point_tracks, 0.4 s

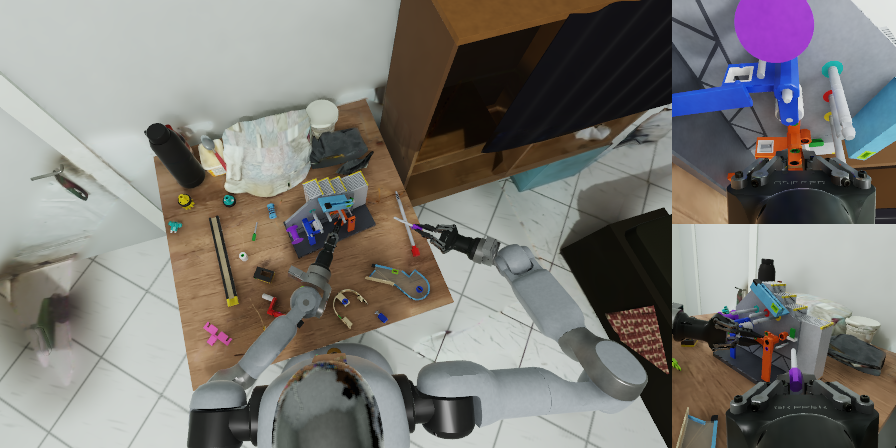R 255 11 1159, -83 -34 44, 46 -87 20, 14. L 12 -7 1236, 34 -83 45, 15 -42 -90, 16. Camera 1264, -1 -36 -93
0: (454.1, 241.1, 1.106)
1: (414.7, 232.3, 1.156)
2: (419.2, 222.9, 1.163)
10: (327.0, 252.9, 1.183)
11: (340.3, 219.8, 1.220)
12: (338.6, 224.3, 1.252)

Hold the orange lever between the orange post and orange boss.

0: (454.1, 241.1, 1.106)
1: (415.7, 230.3, 1.157)
2: (418.3, 224.8, 1.161)
10: (328.9, 253.2, 1.183)
11: (341.8, 221.1, 1.227)
12: (340.8, 223.7, 1.245)
